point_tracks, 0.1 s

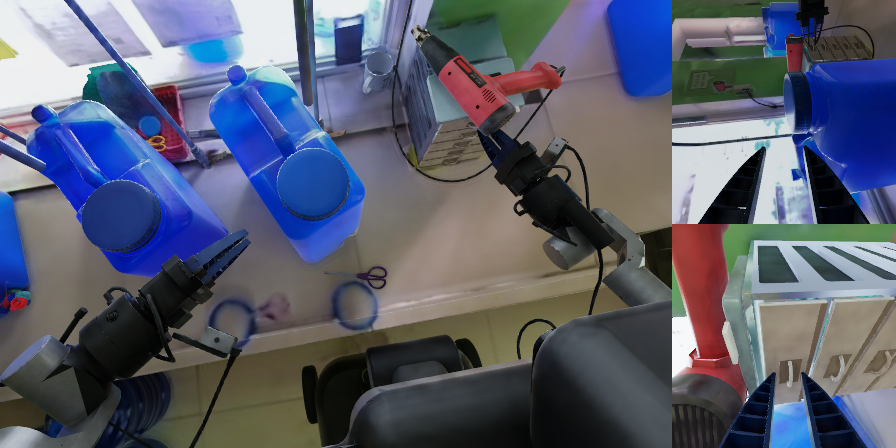R 308 -197 843, -50 -80 34, 7 35 93, 24. L -141 24 584, 70 -64 33, -12 34 93, 37. Camera 1022, 0 -23 -97
0: (520.4, 173.5, 0.803)
1: (485.7, 124.3, 0.822)
2: (480.0, 136.3, 0.864)
10: (170.4, 297.8, 0.545)
11: (240.8, 245.8, 0.611)
12: (236.7, 233.9, 0.558)

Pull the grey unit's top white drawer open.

0: (517.1, 170.9, 0.806)
1: (481.2, 125.2, 0.836)
2: (478.7, 130.6, 0.855)
10: (170.4, 297.7, 0.545)
11: (240.8, 245.8, 0.611)
12: (236.8, 233.7, 0.557)
